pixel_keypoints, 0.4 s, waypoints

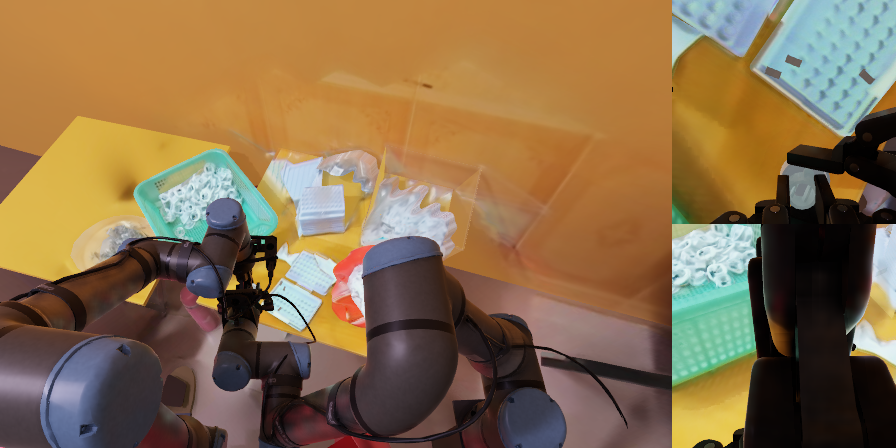R -226 169 1090, -6 -42 91, 100 -6 4, 38. L -228 158 1082, 0 59 81, 8 80 -59, 20. Camera 1046, 0 -55 -84

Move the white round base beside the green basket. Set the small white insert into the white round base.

R408638500411596501419595500 L405556500413605496414577504
